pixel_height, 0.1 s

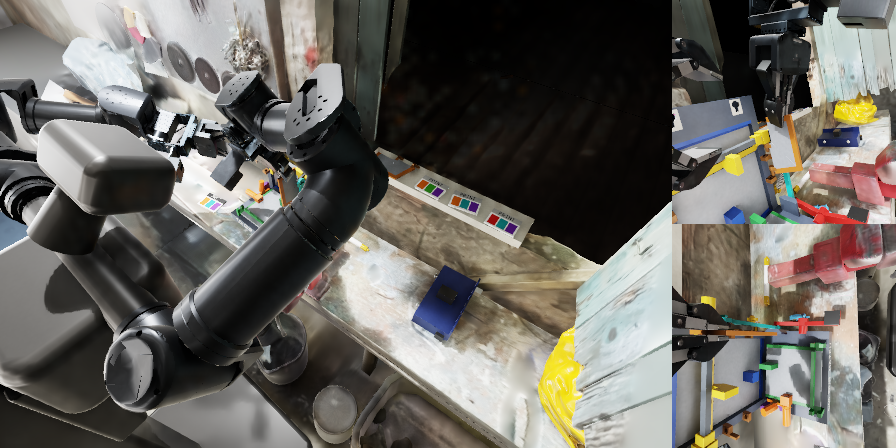R -121 597 649, 25 93 27, -75 1 66, 5. L -217 566 718, 99 14 -10, -11 97 23, 71. Camera 824, 0 77 64, 100 0 0

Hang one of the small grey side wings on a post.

R287174226500501501495 L248146258500500500501
